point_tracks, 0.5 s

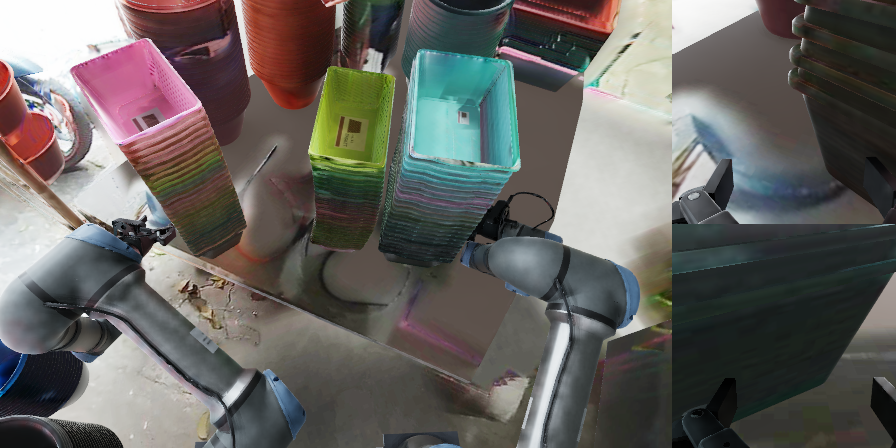R 378 -33 1308, -75 -33 57, 60 -70 39, 88. L -548 -13 1264, 15 -54 83, 98 16 -8, 87. Camera 1188, 2 -47 -88
0: (488.8, 225.9, 1.239)
1: (444.6, 225.3, 1.287)
2: (460.9, 202.4, 1.329)
10: (139.2, 242.1, 1.165)
11: (176.9, 222.6, 1.260)
12: (144.3, 217.2, 1.268)

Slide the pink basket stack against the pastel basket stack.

0: (488.6, 225.2, 1.238)
1: (444.3, 224.6, 1.285)
2: (460.5, 201.6, 1.327)
10: (140.2, 237.7, 1.167)
11: (178.9, 219.4, 1.260)
12: (146.9, 212.6, 1.271)
